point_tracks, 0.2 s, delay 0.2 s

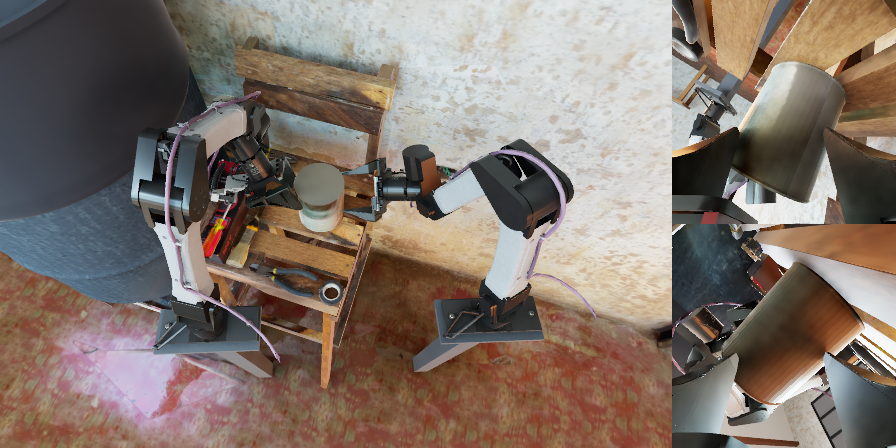R 26 -77 926, -89 -5 46, 9 96 28, 87. L -97 -66 909, 41 69 60, -12 -61 78, 87. Camera 868, 0 -45 -89
0: (395.0, 192.3, 0.871)
1: (345.1, 169.5, 0.910)
2: (348.9, 213.2, 0.941)
10: (268.7, 155.4, 0.837)
11: (294.1, 184.0, 0.950)
12: (295.6, 209.2, 0.867)

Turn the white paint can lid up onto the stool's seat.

0: (391.6, 190.8, 0.852)
1: (338.3, 168.9, 0.879)
2: (343.6, 213.3, 0.915)
10: (273.4, 149.0, 0.817)
11: (302.2, 178.3, 0.928)
12: (303.4, 203.2, 0.843)
